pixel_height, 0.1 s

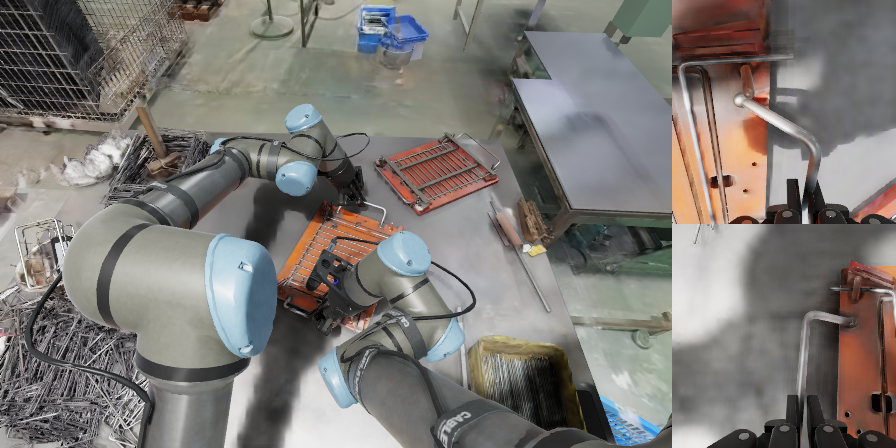R -46 712 280, -53 85 2, 32 18 93, 8. L 70 718 612, 46 89 1, 33 -18 93, 8. Camera 768, 0 80 60, 100 0 0

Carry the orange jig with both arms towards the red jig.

R314318054500499501492 L361201051501500499492
